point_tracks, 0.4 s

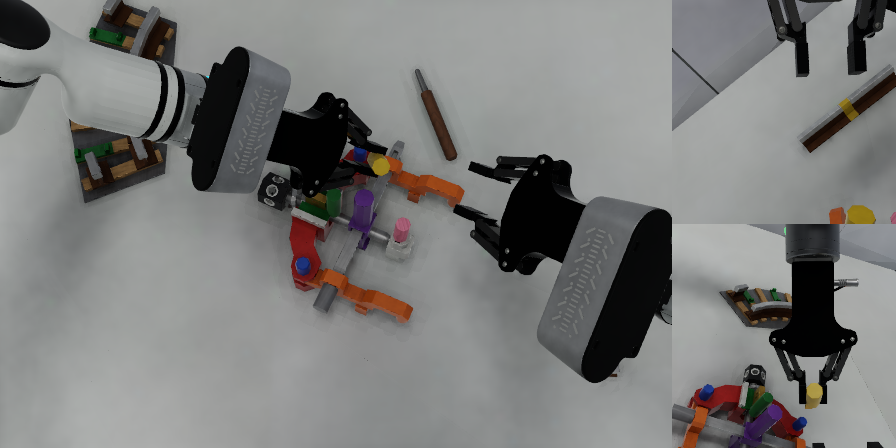R 114 -24 609, -54 -32 78, 30 -94 -18, 29. L 29 -60 700, 77 14 62, -34 92 21, 14. Camera 790, 0 -35 -93
0: (603.6, 245.0, 0.515)
1: (470.3, 222.3, 0.613)
2: (491.0, 163.8, 0.604)
10: (258.7, 129.2, 0.625)
11: (361.8, 175.4, 0.704)
12: (374.8, 140.0, 0.696)

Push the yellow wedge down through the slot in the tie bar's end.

0: (603.7, 245.0, 0.515)
1: (470.5, 221.9, 0.613)
2: (490.9, 164.4, 0.604)
10: (267.5, 125.5, 0.623)
11: (375.0, 163.8, 0.698)
12: (381.7, 142.7, 0.694)
